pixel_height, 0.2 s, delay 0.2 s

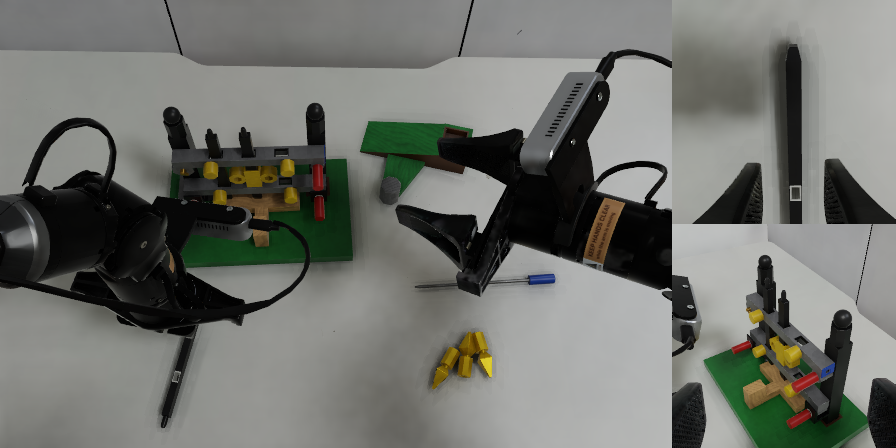R 83 464 286, -83 28 48, 50 -1 86, 69. L -168 633 216, -1 100 -1, 98 0 -18, 25. Camera 700, 0 89 47, 100 0 0

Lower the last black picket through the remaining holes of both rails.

R433181235500500500501 L181326050501501500501
